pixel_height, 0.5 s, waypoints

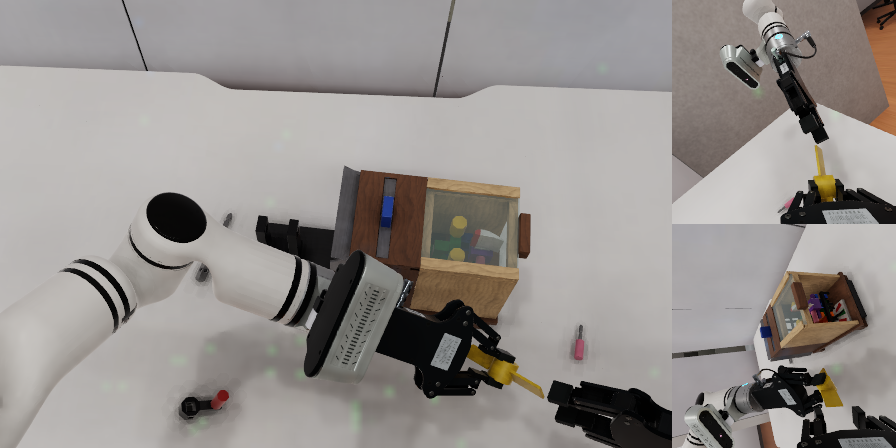R 202 622 142, -81 44 39, 37 90 -23, 35. L 148 651 185, 88 44 -18, -40 49 -78, 20. Camera 776, 0 89 46, 100 0 0

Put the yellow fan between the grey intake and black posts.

R536397140500500500501 L495367125500500500486
